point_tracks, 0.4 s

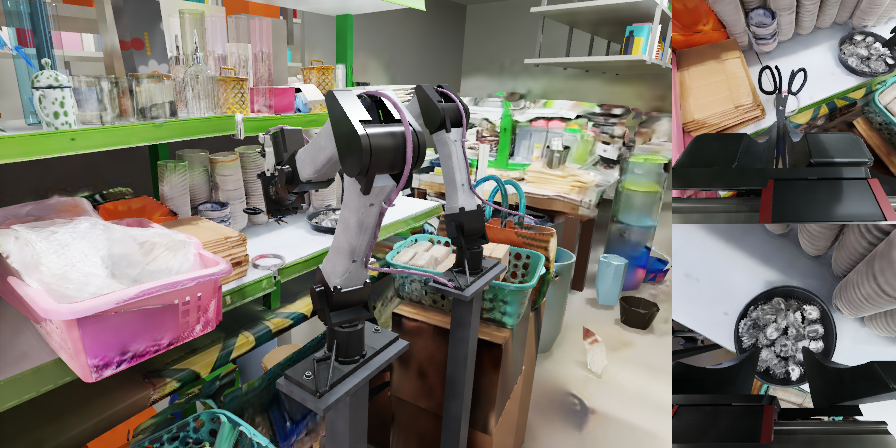R 29 -84 1400, -72 60 37, 19 -34 92, 68. L -143 -21 1000, -40 13 90, 90 -14 42, 13. Camera 434, 0 -96 -29
0: (373.4, 173.1, 1.356)
1: (342.7, 201.4, 1.360)
2: (347.3, 193.5, 1.440)
10: (289.0, 205.8, 0.891)
11: (279.4, 213.8, 1.006)
12: (265.6, 215.8, 0.993)

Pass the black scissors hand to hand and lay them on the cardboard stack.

0: (372.2, 178.1, 1.377)
1: (342.3, 206.3, 1.380)
2: (347.0, 198.7, 1.460)
10: (285.7, 200.4, 0.908)
11: (258.1, 211.1, 1.002)
12: (250.7, 213.0, 0.988)
